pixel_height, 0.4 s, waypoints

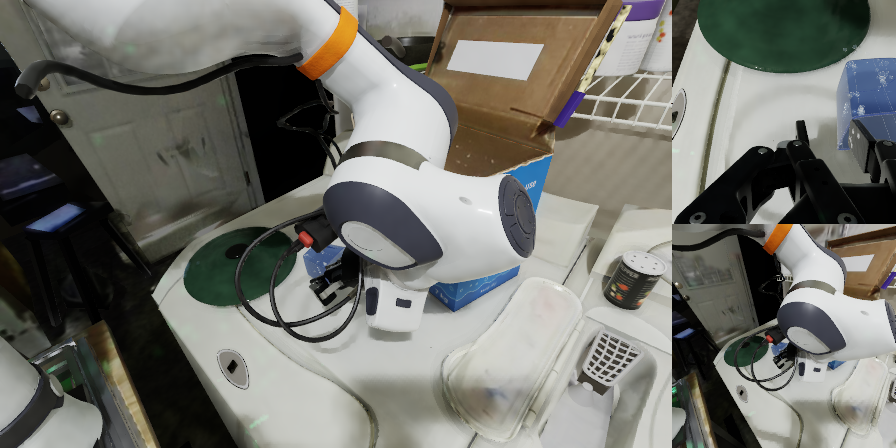R -47 386 400, -55 66 52, 66 -5 75, 36. Camera 454, -4 57 82, 100 7 0

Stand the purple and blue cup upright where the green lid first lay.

R345280067509513516499
